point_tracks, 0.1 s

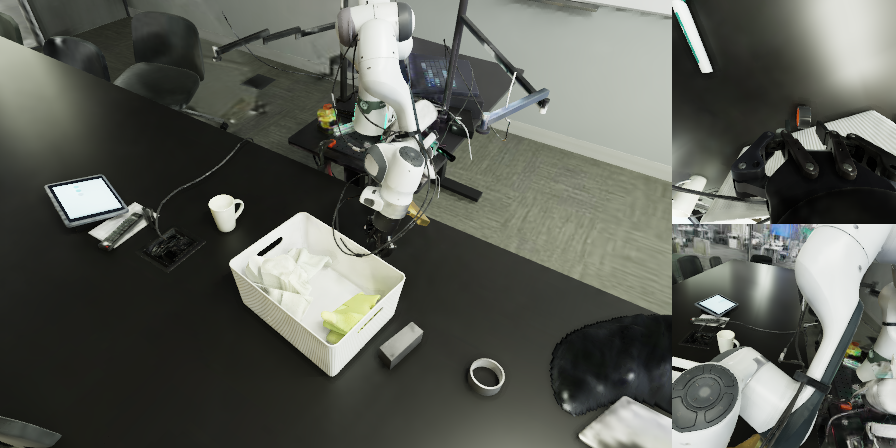R 109 87 1324, -23 75 61, 39 65 -65, 46. Camera 1061, 0 -72 -69
0: (384.9, 222.9, 1.250)
1: (367.9, 245.9, 1.345)
2: (377.7, 261.3, 1.302)

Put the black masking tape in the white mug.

0: (385.9, 224.3, 1.249)
1: (369.8, 247.6, 1.345)
2: (379.8, 263.0, 1.301)
